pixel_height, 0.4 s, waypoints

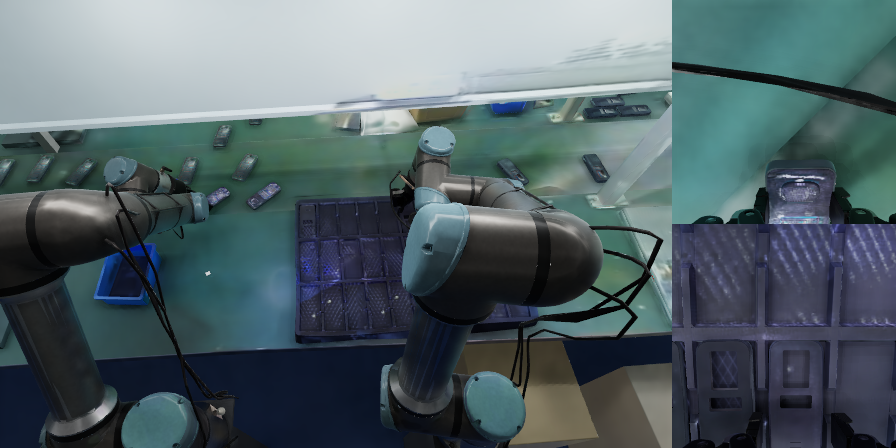R 198 948 681, -4 99 14, -100 -3 -8, 52. L -424 1009 751, 37 87 33, -68 1 73, 46. Camera 1028, -1 83 55, 100 2 0

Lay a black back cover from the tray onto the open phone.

R410209075497499500499 L203199035501500500460
